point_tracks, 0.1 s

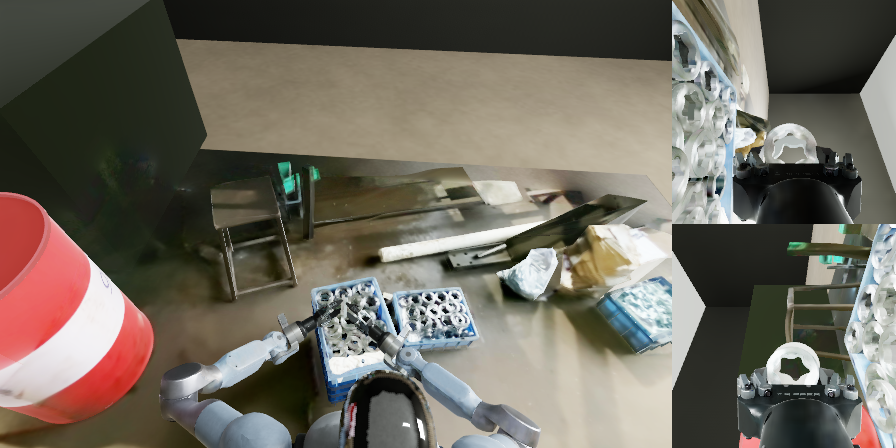R 41 324 1283, -73 -52 44, -1 65 76, 72. L 22 315 1296, 83 -41 38, 3 -65 -76, 72. Camera 1782, 1 -65 -76
0: (370.7, 328.5, 1.231)
1: (347.0, 302.4, 1.248)
2: (346.1, 313.3, 1.318)
10: (315.4, 320.9, 1.251)
11: (342.2, 299.3, 1.261)
12: (341.3, 310.2, 1.331)

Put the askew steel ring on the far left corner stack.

0: (374.2, 329.4, 1.230)
1: (349.7, 306.2, 1.263)
2: (349.4, 312.2, 1.302)
10: (311.9, 320.3, 1.250)
11: (338.7, 301.5, 1.276)
12: (338.3, 307.4, 1.314)
